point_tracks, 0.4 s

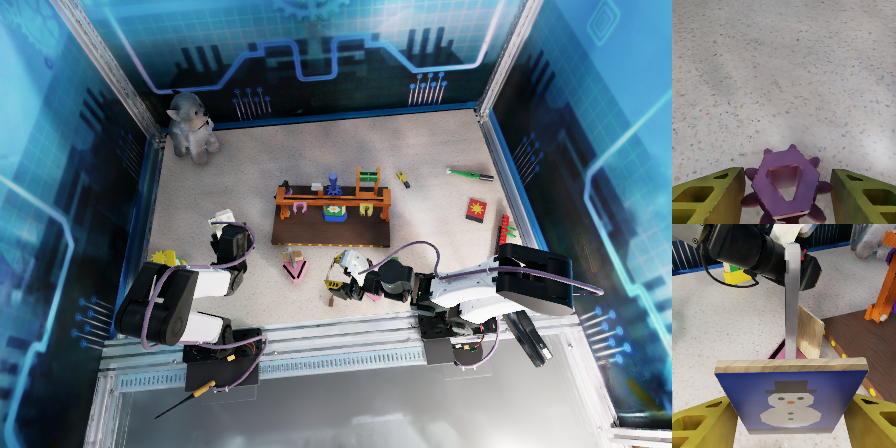R -7 120 912, -89 -17 42, 35 -84 41, 51. L -303 17 1050, -29 -48 82, 93 -33 14, 41. Camera 982, -2 -47 -89
0: (378.1, 283.5, 0.862)
1: (328.0, 284.8, 0.897)
2: (338.1, 259.5, 0.926)
10: (233.9, 252.7, 0.951)
11: (241.5, 226.5, 1.054)
12: (221.1, 233.5, 1.046)

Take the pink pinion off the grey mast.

0: (378.1, 283.4, 0.861)
1: (331.0, 277.4, 0.905)
2: (335.3, 266.6, 0.918)
10: (234.7, 249.4, 0.961)
11: (242.0, 223.5, 1.063)
12: (222.6, 230.0, 1.055)
